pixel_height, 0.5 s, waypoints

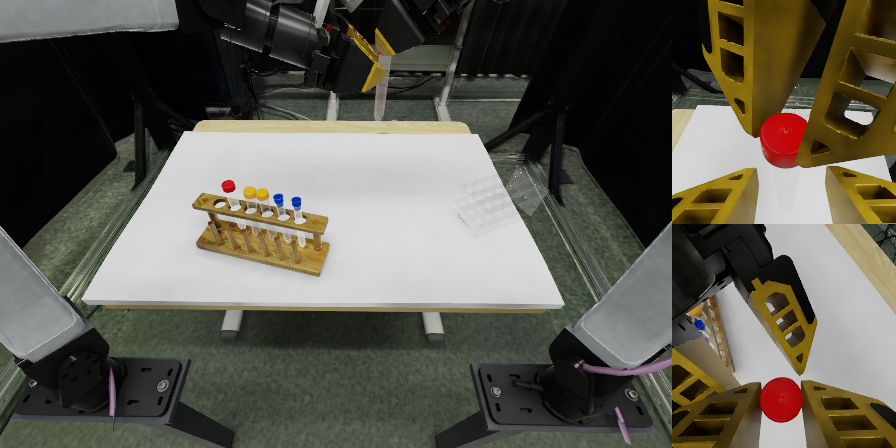R 66 141 427, -56 76 33, 51 0 86, 20. L 48 172 426, 92 37 9, 9 1 -100, 34. Camera 466, -1 75 66, 100 1 0

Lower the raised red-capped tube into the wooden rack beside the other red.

R390041326500500500495 L380067294503499500490
